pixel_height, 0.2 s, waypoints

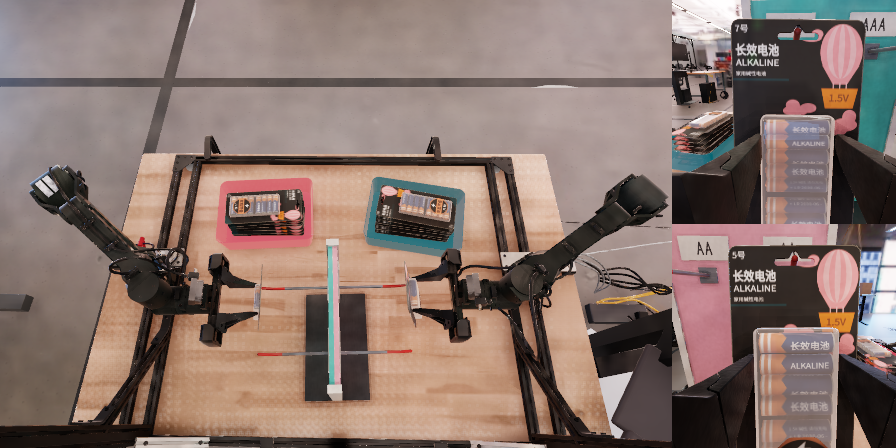R 150 791 214, -100 -2 0, 0 -1 100, 56. L -178 795 209, 100 -2 2, 2 1 -100, 50. Camera 1026, -1 91 42, 100 1 0

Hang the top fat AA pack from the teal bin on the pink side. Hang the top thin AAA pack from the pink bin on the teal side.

R416295234500500500459 L254299231500500500459
